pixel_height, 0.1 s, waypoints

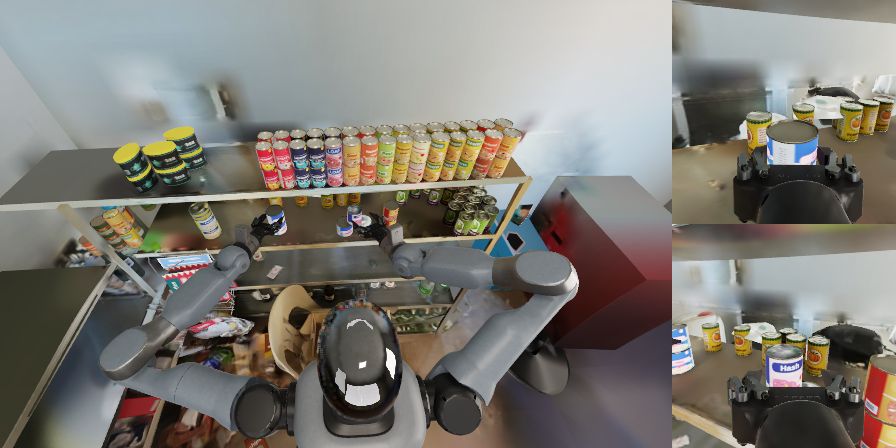R 71 816 763, -44 24 86, 89 0 46, 80. L -274 836 803, 29 26 92, 96 0 -30, 65. Camera 923, -2 74 67, 100 3 0

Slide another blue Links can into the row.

R382222112498499499503 L279213100500500500487
